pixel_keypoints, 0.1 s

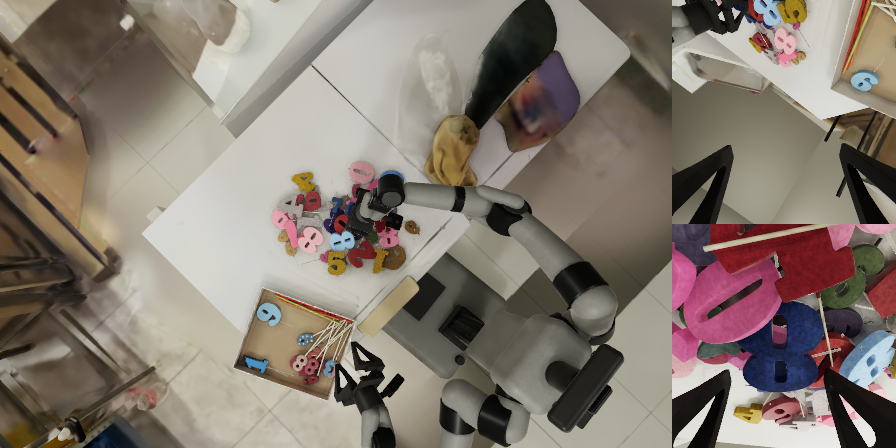R 59 -34 1318, -23 -2 97, -29 96 -5, 78. L 26 311 1059, -40 -67 62, -41 74 54, 87. Camera 1366, 0 -6 -100

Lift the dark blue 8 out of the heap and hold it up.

R533482506524460505515504506 L519763527493706521511674520
